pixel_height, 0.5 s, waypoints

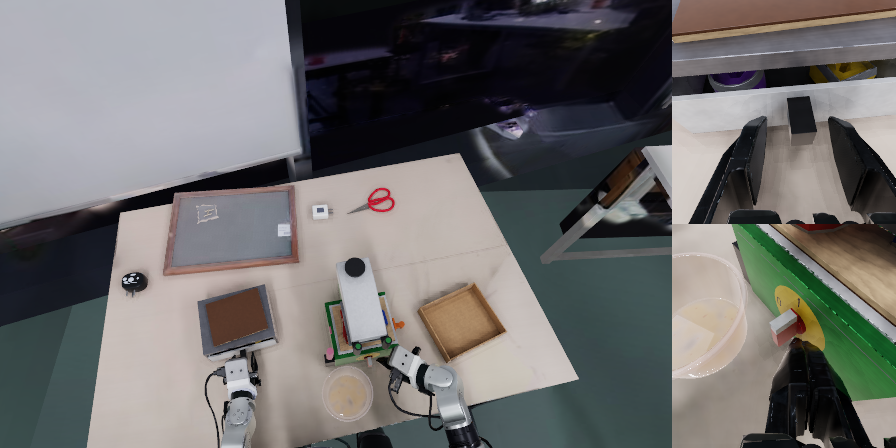R 120 1010 191, -73 58 36, 45 1 89, 0. L -223 1034 205, -15 47 87, 99 0 17, 41. Camera 1067, 1 87 50, 100 -1 0

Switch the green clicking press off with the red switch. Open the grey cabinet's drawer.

R380361058501500500500 L244357036501501500499
